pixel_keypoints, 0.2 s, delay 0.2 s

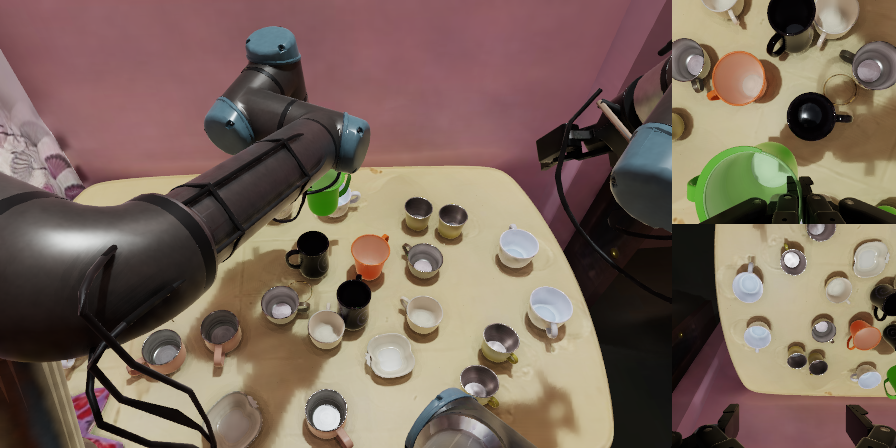R 315 -82 642, -4 19 98, -100 5 -5, 88. L -58 -72 953, 11 60 79, -91 37 -16, 5. Camera 880, 0 -64 -77

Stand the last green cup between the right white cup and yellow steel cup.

L528361577526426570534420570
